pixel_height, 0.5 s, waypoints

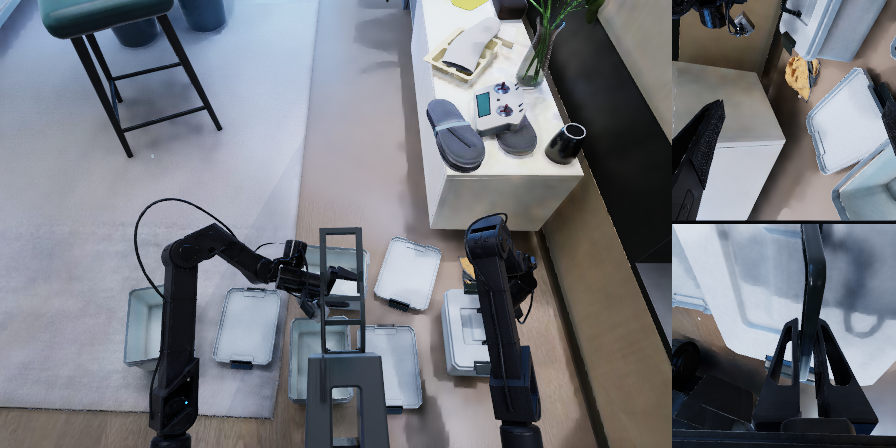R 409 1114 374, -24 95 -22, 97 23 -4, 9. L 25 979 402, 93 35 -8, -35 88 -31, 92. Camera 1291, -1 85 53, 100 2 0

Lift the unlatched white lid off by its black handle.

R492318202500500500491 L352293312500500500501
